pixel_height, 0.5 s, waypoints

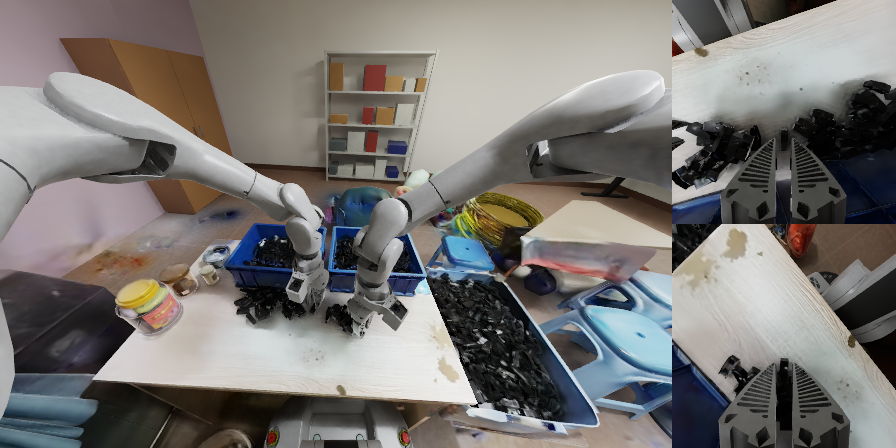R 89 596 278, 0 100 0, -68 0 -73, 26. L -70 600 363, 0 100 0, -94 0 34, 25. Base. Camera 643, 1 59 81, 100 -1 0

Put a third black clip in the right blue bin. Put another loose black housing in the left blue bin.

R362333024500500500501 L314307023500500500501 B500500500
